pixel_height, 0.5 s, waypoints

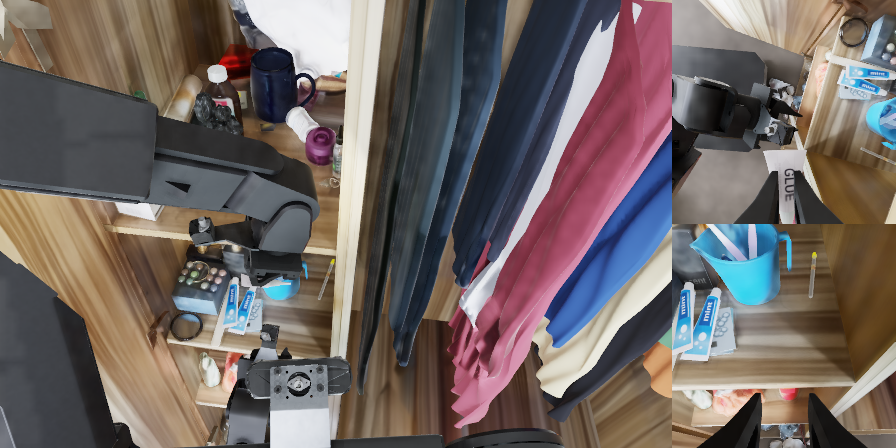R -81 831 411, 13 54 83, 99 0 -15, 25. L -91 555 387, -31 95 -4, -17 -1 99, 8. Camera 977, 3 75 66, 100 -3 0

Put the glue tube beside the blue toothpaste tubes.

R278353147500500500501 L221286423495576539492
